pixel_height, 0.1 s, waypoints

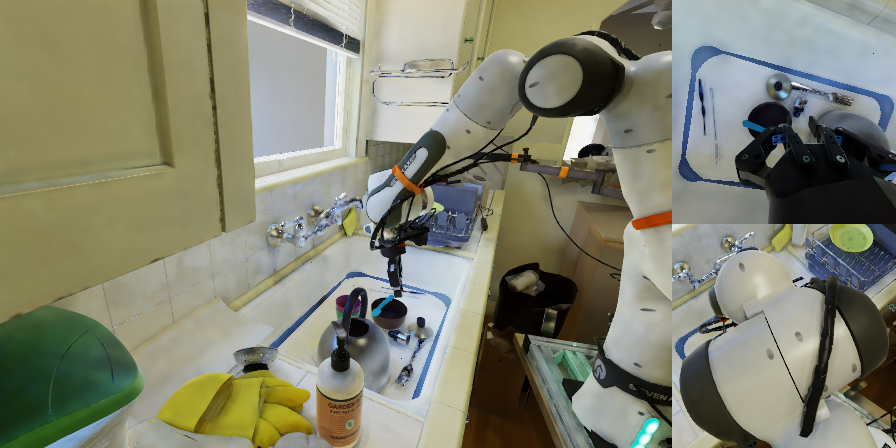R 194 487 820, 20 97 -13, -26 -8 -96, 36. Camera 636, 1 33 94, 100 -3 0

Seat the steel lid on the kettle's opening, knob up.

R403290163495536490499
